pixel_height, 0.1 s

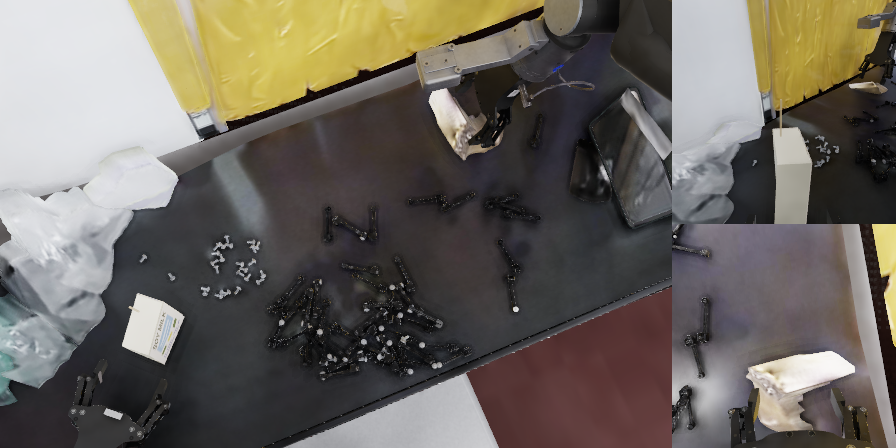R 182 923 404, -29 95 -5, -18 -1 98, 70. L -246 900 48, 28 35 90, 95 3 -31, 70. Camera 965, 0 97 26, 100 0 0

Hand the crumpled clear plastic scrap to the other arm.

R469117030499500500501 L130381065500500500501
